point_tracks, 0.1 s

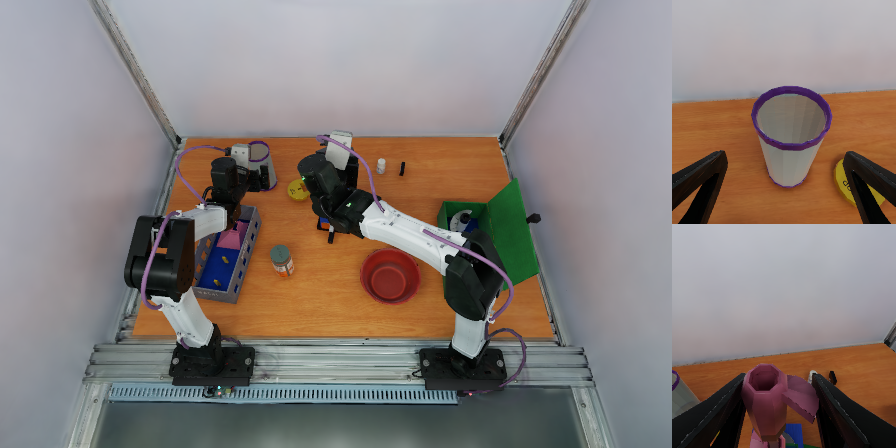R 10 -170 853, 16 -73 66, 99 14 -8, 46. L -246 -168 1042, 11 -61 79, 99 9 -8, 91. Camera 966, -1 -51 -86
0: (331.8, 185.2, 0.774)
1: (326.6, 149.4, 0.856)
2: (354.4, 153.0, 0.851)
10: (236.1, 187.3, 0.948)
11: (269.0, 166.6, 1.038)
12: (230.9, 163.7, 1.047)

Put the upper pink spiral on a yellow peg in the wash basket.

0: (333.4, 173.7, 0.733)
1: (328.2, 136.6, 0.814)
2: (356.2, 140.5, 0.809)
10: (236.0, 187.3, 0.948)
11: (269.1, 166.7, 1.038)
12: (230.7, 163.7, 1.047)
